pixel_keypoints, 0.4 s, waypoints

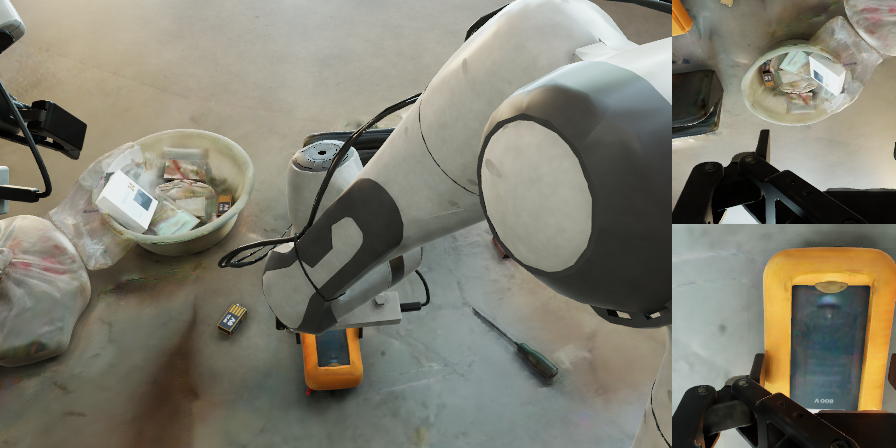R -10 169 900, 1 71 70, -99 8 -6, 88. L -307 -80 615, 4 19 98, -99 -12 6, 88. Camera 829, 0 -65 -76

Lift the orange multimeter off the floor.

R492600515529669515459678515
